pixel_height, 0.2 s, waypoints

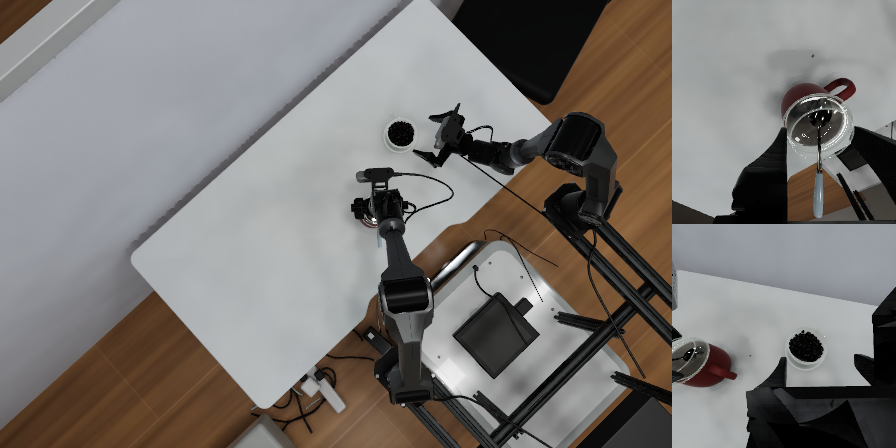R 244 1231 344, -70 61 36, 45 0 89, 99. L 110 1248 145, -1 100 -1, 100 1 5, 76. Camera 1364, 0 100 9, 100 0 0

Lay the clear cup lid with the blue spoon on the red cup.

R427136133500500500501 L377209115501500500459
